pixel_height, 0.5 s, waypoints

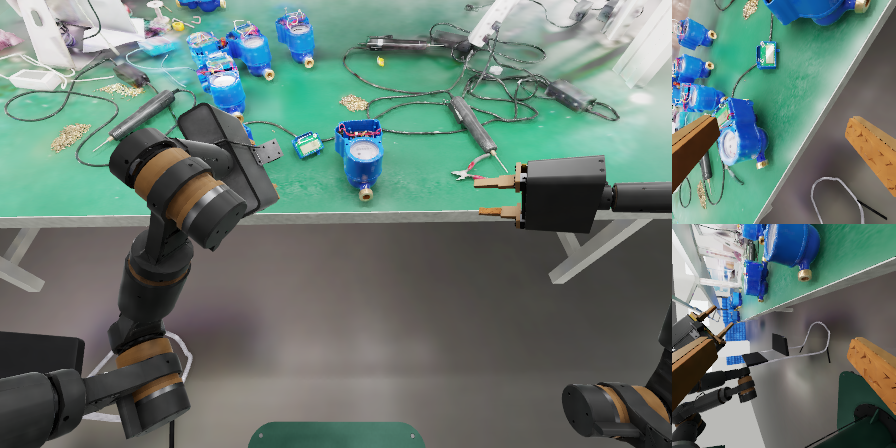R 252 421 345, -86 40 32, 42 91 0, 72. L -128 383 386, 11 71 69, 44 59 -68, 72. Base. Head 0 55. Camera 587, 0 82 57, 100 0 0

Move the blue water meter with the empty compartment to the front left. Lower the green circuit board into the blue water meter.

R485198166500500500499 L260166203500500500500 B525503500 E500499
